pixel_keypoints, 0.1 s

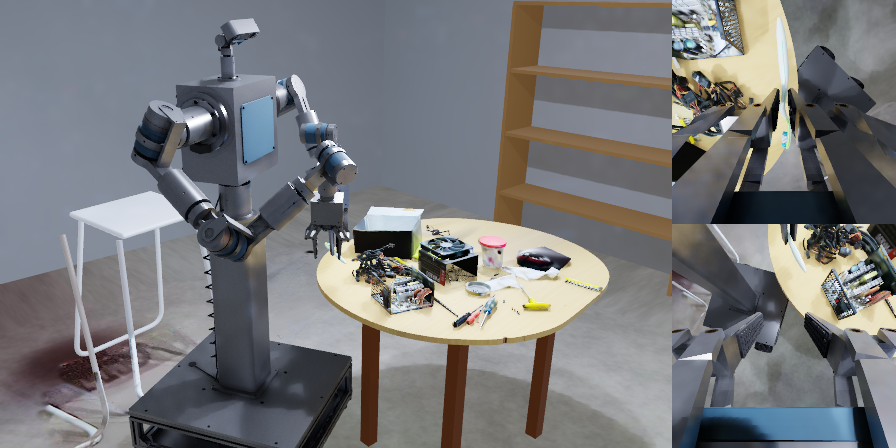R -23 83 1756, 0 70 71, 100 5 -5, 56. L -2 80 1968, 2 97 24, -95 9 -29, 11. Camera 883, 0 -94 -34

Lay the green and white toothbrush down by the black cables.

R502496522488540519510539526 L498482500497539501502538499
